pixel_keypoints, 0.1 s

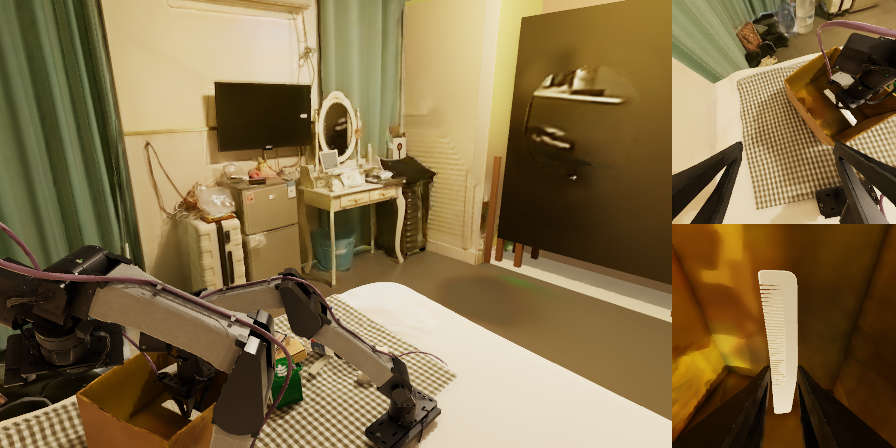R -326 420 917, -4 98 18, 48 -14 87, 26. L -414 218 634, -40 56 73, 86 -3 50, 90. Camera 772, 0 -95 -32

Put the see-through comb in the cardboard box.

R356722506349801510363787503 L231668500
